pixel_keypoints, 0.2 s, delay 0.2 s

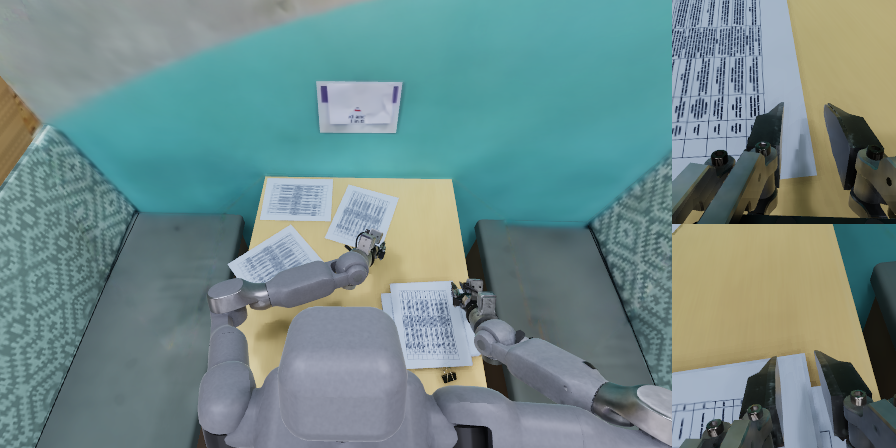R 396 197 1219, -3 -32 95, 100 -5 1, 25. L 159 63 1341, 38 -24 89, 88 37 -28, 26. Camera 1198, -2 -56 -83

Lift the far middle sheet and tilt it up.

R633618499612590499628589499 L535541501549529502540523500
